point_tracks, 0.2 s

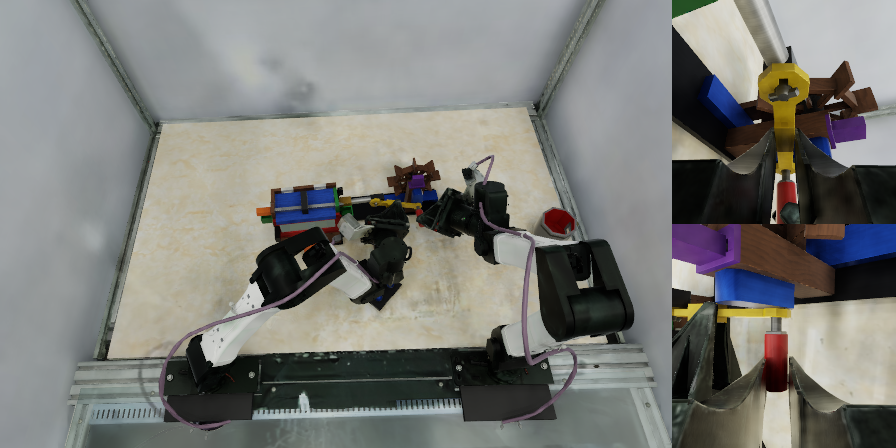R 211 -16 1030, -49 -33 81, 78 24 58, 16. L 140 -44 1037, -6 -85 52, 27 -51 -82, 13. Camera 963, -4 -51 -86
0: (460.8, 234.9, 0.934)
1: (419.2, 215.4, 1.020)
2: (429.3, 219.2, 1.041)
10: (401.0, 250.0, 0.975)
11: (396.6, 202.1, 1.024)
12: (391.5, 209.6, 1.051)

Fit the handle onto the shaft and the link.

0: (460.1, 232.5, 0.936)
1: (420.9, 213.7, 1.027)
2: (426.8, 216.0, 1.039)
10: (400.9, 250.0, 0.975)
11: (395.5, 203.6, 1.029)
12: (392.4, 208.1, 1.045)
